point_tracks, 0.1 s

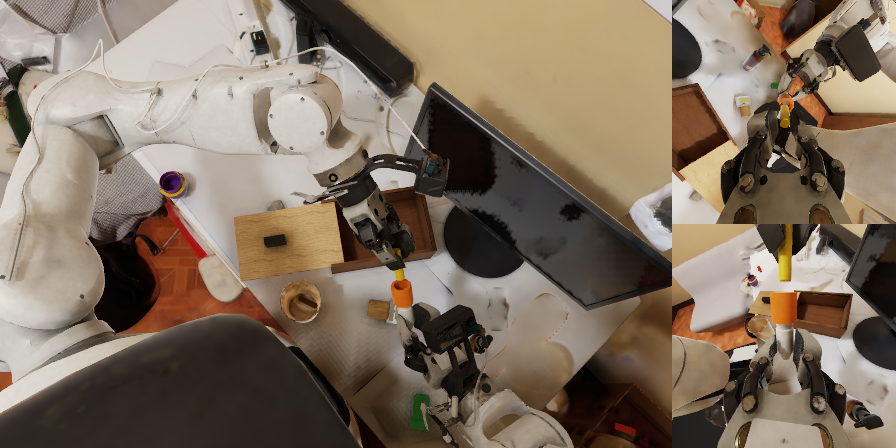R 109 141 805, -53 -62 57, 85 -39 36, 23. L 87 49 755, 51 78 36, -21 52 -83, 13. Camera 1041, 0 -27 -96
0: (460.0, 378.1, 0.736)
1: (396.2, 322.7, 0.798)
2: (418.8, 309.7, 0.813)
10: (355.3, 191.0, 0.711)
11: (395.2, 265.2, 0.741)
12: (397.8, 252.1, 0.768)

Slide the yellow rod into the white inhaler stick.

0: (459.4, 378.4, 0.737)
1: (401.7, 319.6, 0.802)
2: (412.1, 313.6, 0.809)
10: (355.4, 192.3, 0.711)
11: (395.8, 263.8, 0.746)
12: (397.4, 255.8, 0.763)
